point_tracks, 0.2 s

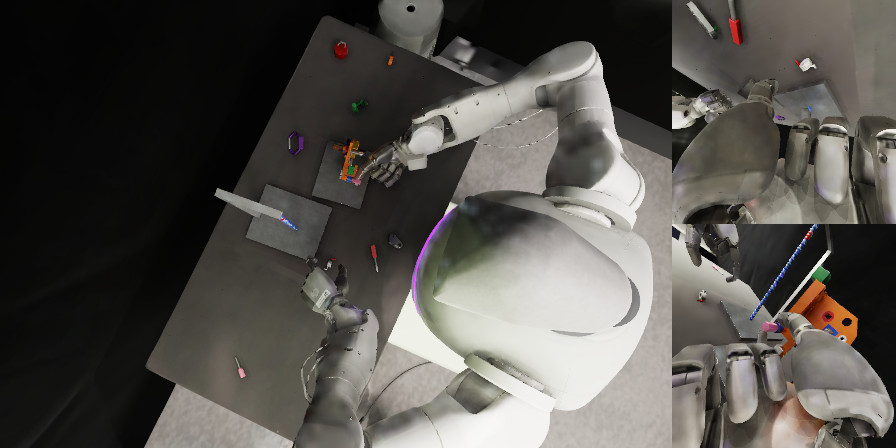R 61 -118 986, -70 68 -24, 5 -28 -96, 28, tips -52 -68 199, -49 -103 198, -29 -70 100, -9 -76 95, 8 -85 85. L -23 117 995, 12 -25 96, -97 -25 6, 58, tips -53 63 197, -51 132 197, -23 78 97, -4 79 90, 17 85 83. Camera 1089, 0 -9 -100
0: (388.1, 151.8, 1.015)
1: (357.7, 183.4, 1.009)
2: (359.7, 176.4, 0.963)
3: (-0.052, -0.068, 0.199)
4: (-0.049, -0.103, 0.198)
5: (-0.029, -0.070, 0.100)
6: (-0.009, -0.076, 0.095)
7: (0.008, -0.085, 0.085)
10: (320.4, 285.5, 0.880)
11: (313.6, 263.6, 0.997)
12: (341.5, 270.9, 0.993)
13: (-0.053, 0.063, 0.197)
14: (-0.051, 0.132, 0.197)
15: (-0.023, 0.078, 0.097)
16: (-0.004, 0.079, 0.090)
17: (0.017, 0.085, 0.083)

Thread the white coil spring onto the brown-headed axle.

0: (388.0, 151.9, 1.015)
1: (357.5, 183.5, 1.010)
2: (359.6, 176.3, 0.963)
3: (-0.052, -0.069, 0.199)
4: (-0.049, -0.102, 0.198)
10: (321.6, 288.8, 0.877)
11: (313.6, 266.8, 0.994)
12: (342.0, 275.9, 0.992)
13: (-0.053, 0.064, 0.197)
